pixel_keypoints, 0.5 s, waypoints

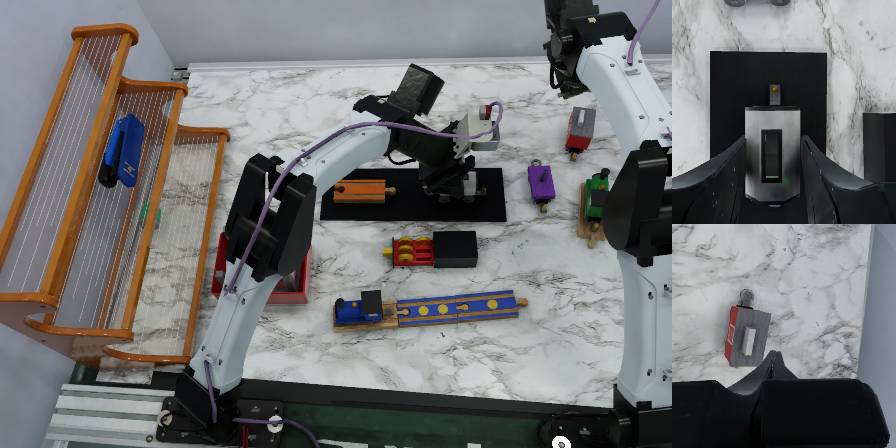R 434 -236 915, 51 -13 85, 81 -24 -53, 0. L 221 -76 956, 83 34 45, -7 86 -51, 40. Camera 865, -12 -50 -86

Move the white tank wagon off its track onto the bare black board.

R744284500 L572396500624461496621409505
